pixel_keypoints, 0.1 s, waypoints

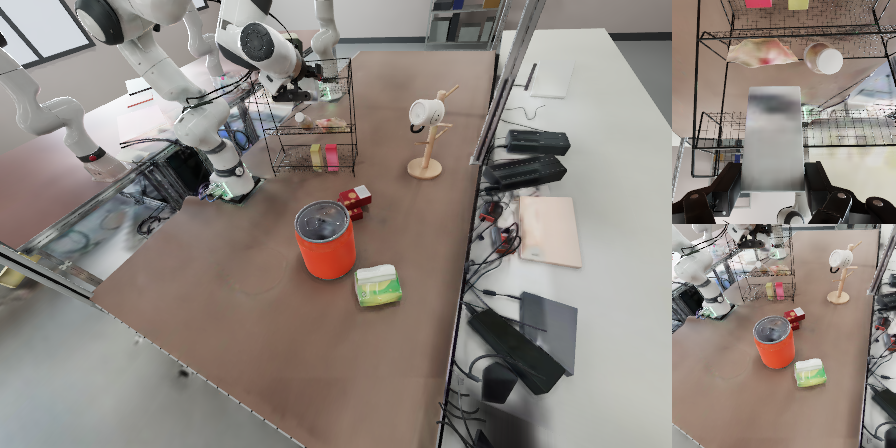R -99 -509 852, 19 -35 92, -98 -6 18, 52. Camera 748, -11 -65 -76

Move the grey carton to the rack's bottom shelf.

R451286524468299527459299518
